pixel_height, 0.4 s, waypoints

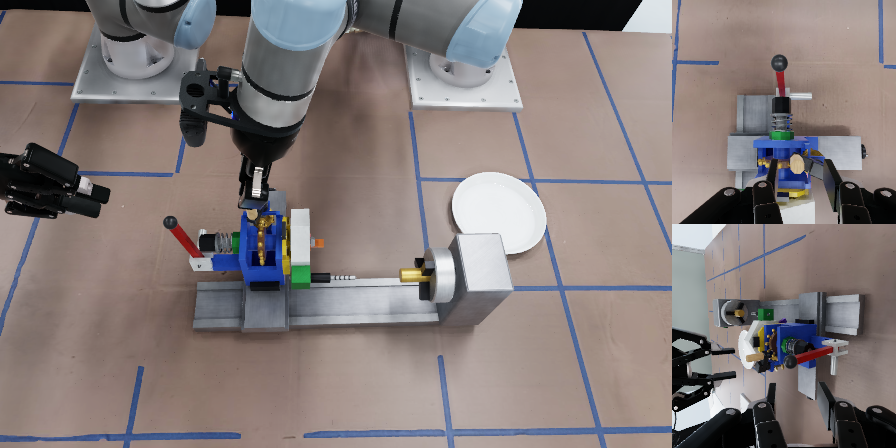R -285 541 329, 82 57 4, -57 82 -2, 40. L -92 546 359, -26 97 -1, -4 0 100, 40. Camera 792, 5 87 49, 100 -5 0

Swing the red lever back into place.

R092201253500500500501 L246180270500500500499
